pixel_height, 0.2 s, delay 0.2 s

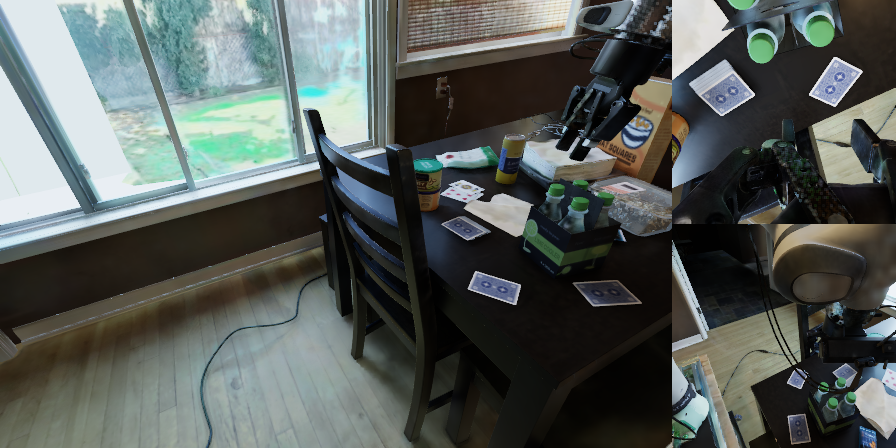R 390 225 543, -27 96 2, -11 -1 -99, 46. Camera 485, -4 54 84, 100 7 0

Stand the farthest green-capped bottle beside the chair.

R567158226501476498500
